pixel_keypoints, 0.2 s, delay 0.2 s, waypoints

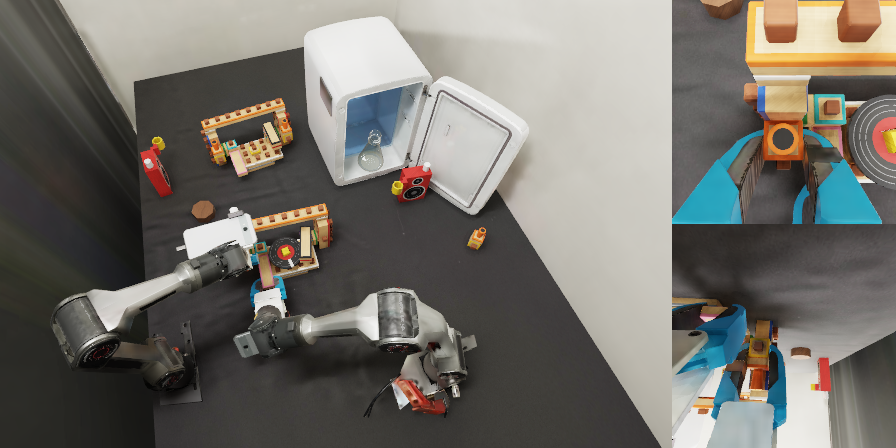R -180 157 1059, -19 -14 97, -96 23 -15, 29. L -242 101 1050, -15 4 99, 96 -22 15, 29. Camera 1030, 1 -51 -86

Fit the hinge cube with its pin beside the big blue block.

R433622497434602496427605499 L403547509410538506403541510
